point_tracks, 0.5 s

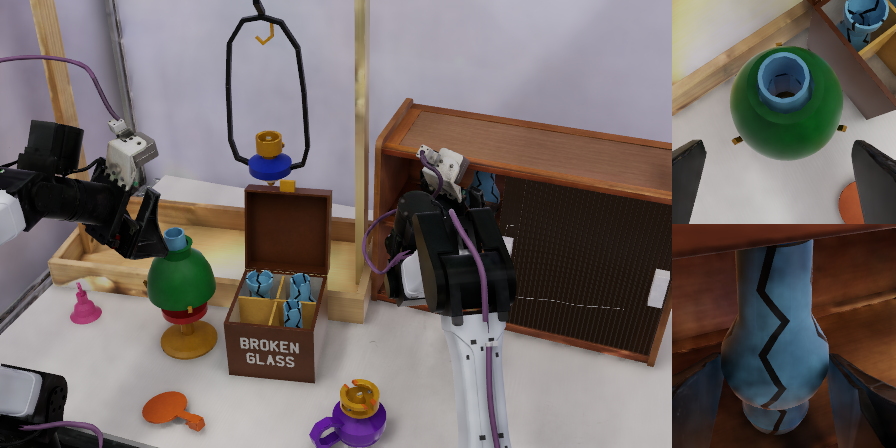R 232 -41 1270, 69 -56 46, 71 39 -59, 59. L -282 15 1144, 59 11 80, 71 40 -58, 82. Camera 884, 0 -83 -55
0: (431.4, 240.9, 1.215)
1: (458.3, 190.2, 1.293)
2: (497.7, 207.9, 1.247)
10: (74.6, 225.7, 1.048)
11: (164.8, 248.9, 1.115)
12: (125.6, 220.3, 1.174)

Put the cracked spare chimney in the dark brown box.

0: (432.0, 236.0, 1.205)
1: (462.8, 187.0, 1.279)
2: (494.9, 201.2, 1.242)
10: (63.1, 217.7, 1.029)
11: (156.2, 241.3, 1.094)
12: (118.0, 212.6, 1.154)
